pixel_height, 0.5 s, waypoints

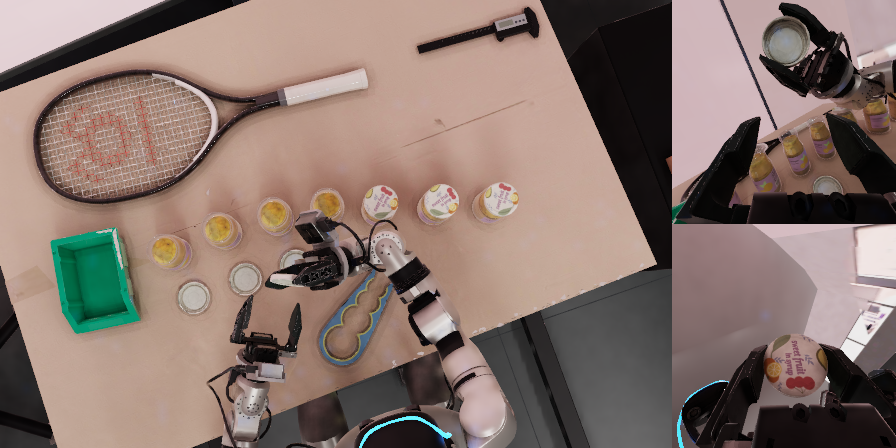R -74 1097 28, -67 -69 -28, -70 71 -5, 58. L -97 1191 -9, 27 -37 89, 92 36 -13, 72. Camera 1392, 0 99 10, 100 0 0

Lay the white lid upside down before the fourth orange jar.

R280284290493495501486 L271309268524514523499
